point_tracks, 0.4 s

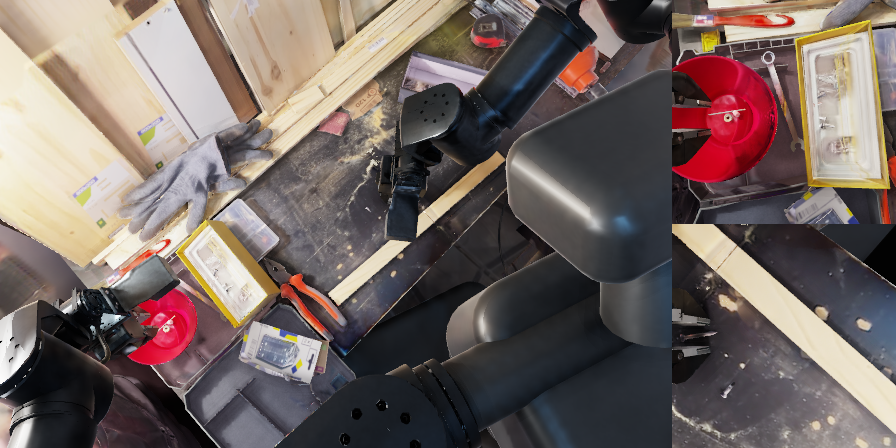R 115 -54 991, 0 29 96, -99 -12 3, 19. L -305 161 824, 11 19 97, 59 78 -22, 18. Camera 956, 0 -27 -96
0: (404.9, 171.7, 0.876)
1: (406.9, 197.1, 0.990)
2: (386.4, 194.6, 0.992)
10: (101.3, 325.7, 0.707)
11: (149.2, 335.9, 0.820)
12: (137.0, 315.9, 0.828)

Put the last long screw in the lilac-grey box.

0: (404.4, 172.6, 0.879)
1: (406.2, 197.8, 0.994)
2: (386.2, 195.4, 0.995)
10: (101.3, 325.7, 0.707)
11: (149.3, 336.1, 0.820)
12: (136.9, 315.8, 0.828)
